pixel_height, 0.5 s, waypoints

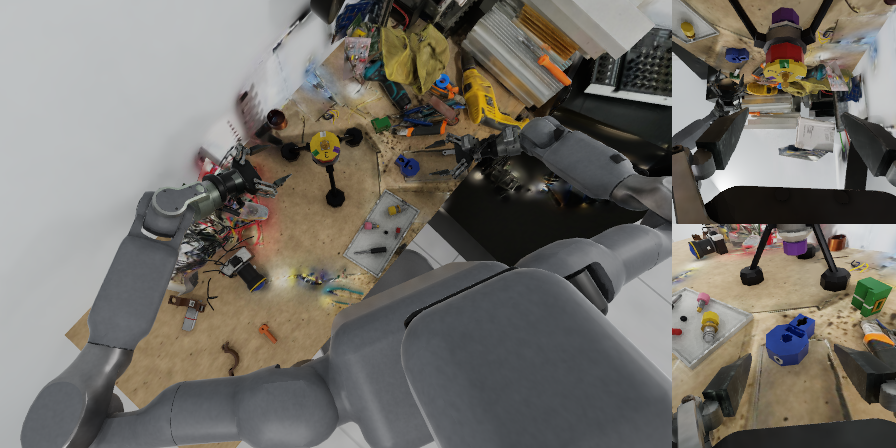R 287 1035 316, -87 48 -9, -10 1 100, 81. L -136 829 254, 65 56 52, -60 -5 80, 87. Camera 1094, 0 99 12, 100 0 0

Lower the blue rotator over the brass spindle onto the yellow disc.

R430163048500497498499 L280161265500500500501
